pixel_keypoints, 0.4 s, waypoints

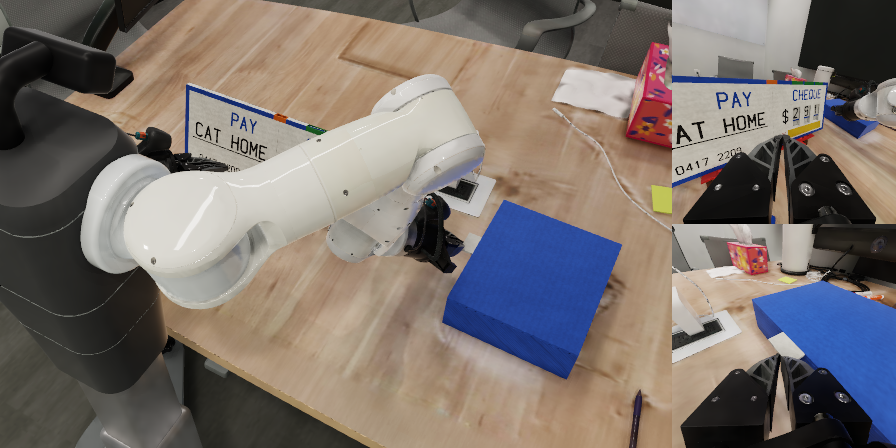R 219 42 1230, 74 13 66, 42 68 -61, 0. L -206 -96 1210, 86 -11 50, 48 53 -70, 0. Camera 1009, 0 -67 -74

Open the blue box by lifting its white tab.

R586498464628506466635519466 L318427500387424500383415500
